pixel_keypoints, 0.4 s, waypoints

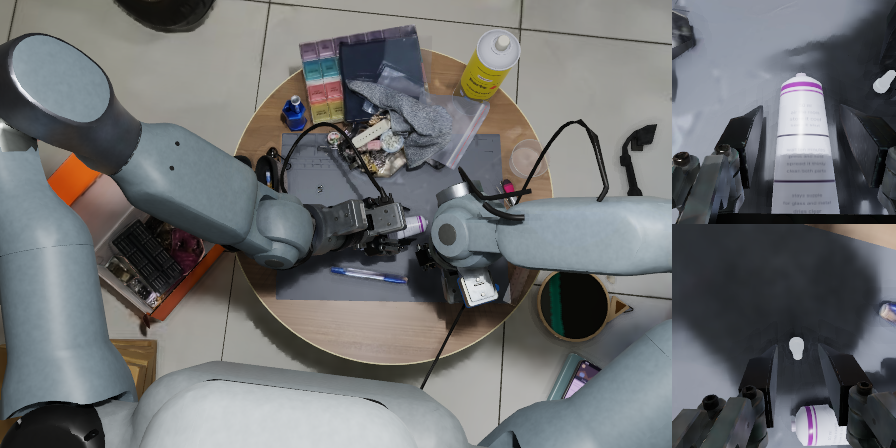R 171 58 1046, 0 16 99, -96 27 -4, 29. L 126 2 1053, 69 -3 72, 21 97 -16, 50. Camera 1064, 0 -17 -99

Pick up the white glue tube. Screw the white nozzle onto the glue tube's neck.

R610538506613545506583557505 L531504510580532509571469509
